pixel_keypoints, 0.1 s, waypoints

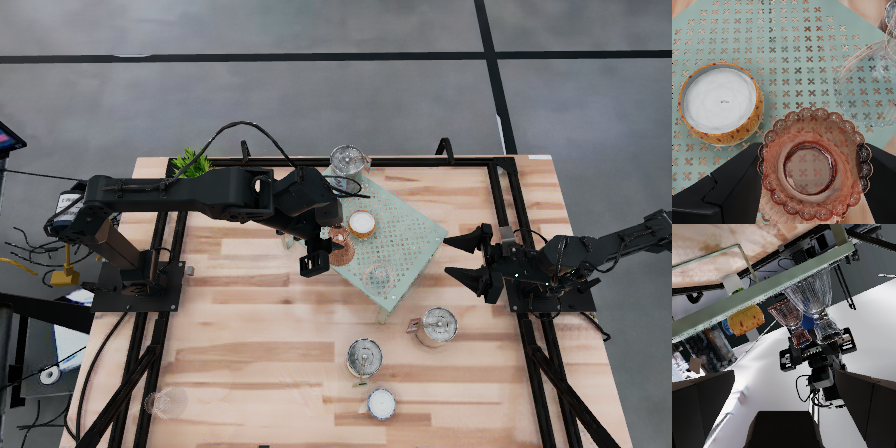R 227 63 761, -98 -14 12, -19 61 -77, 80. L 2 24 740, 64 28 72, 8 91 -42, 39. Camera 934, 0 -42 -91

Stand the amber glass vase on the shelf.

R675561500612523500614574500 L460491509504523519503510497
